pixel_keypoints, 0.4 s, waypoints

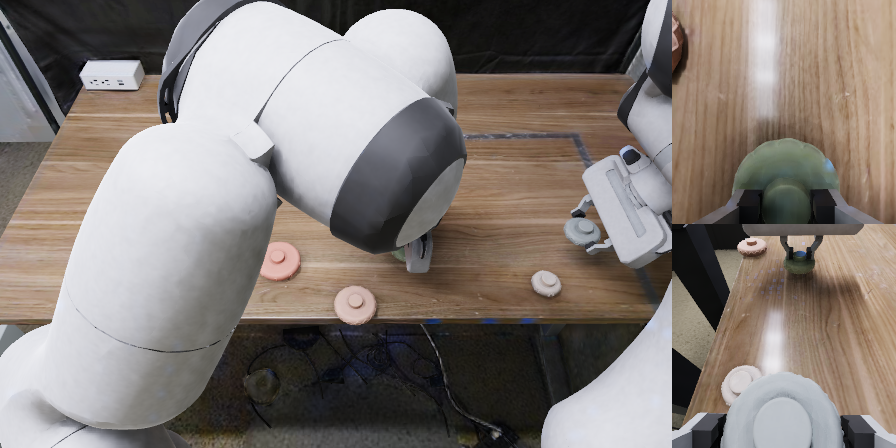R 442 11 851, -57 51 64, -2 -79 62, 62. L 138 31 912, 0 62 79, -2 -79 62, 26. Camera 781, 0 -62 -79

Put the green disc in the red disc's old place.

R815453500752523515744496485 L582466517573521506573533524
